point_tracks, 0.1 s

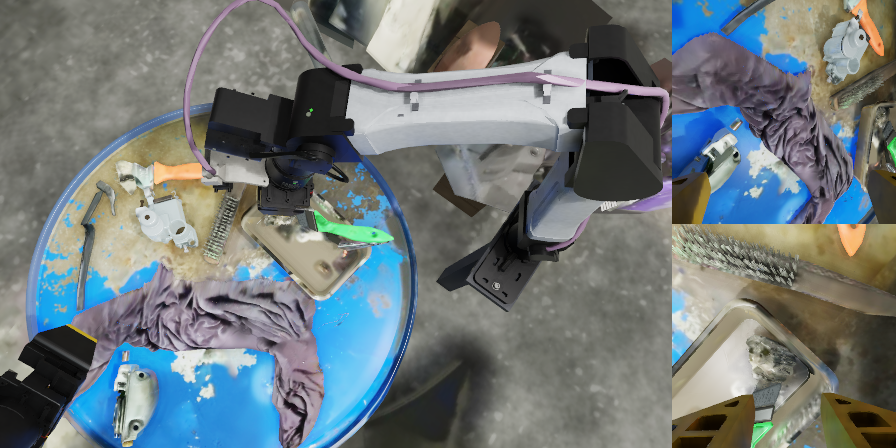R -84 -51 664, -30 20 93, -1 -98 21, 34. L -300 161 530, 7 -31 95, 56 -78 -29, 82. Camera 742, 4 -24 -97
0: (294.6, 159.2, 0.552)
1: (274.9, 206.4, 0.659)
2: (275.7, 169.1, 0.670)
10: (-18.0, 451.6, 0.416)
11: (83.7, 336.8, 0.515)
12: (47.5, 400.0, 0.545)

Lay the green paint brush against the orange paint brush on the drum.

0: (351.1, 194.9, 0.534)
1: (327.1, 228.1, 0.648)
2: (332.9, 190.1, 0.655)
10: (-17.8, 451.7, 0.416)
11: (84.1, 336.7, 0.515)
12: (47.7, 400.2, 0.545)
